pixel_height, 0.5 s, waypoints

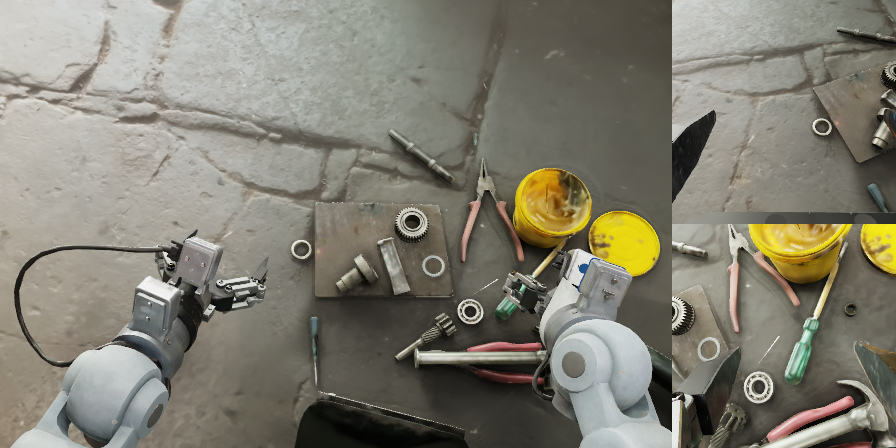R 283 1041 328, 4 83 55, 94 16 -31, 76. L -137 969 360, 29 57 76, 93 2 -37, 101. Camera 1187, 0 93 37, 100 0 0

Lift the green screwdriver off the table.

R539272106471520509480
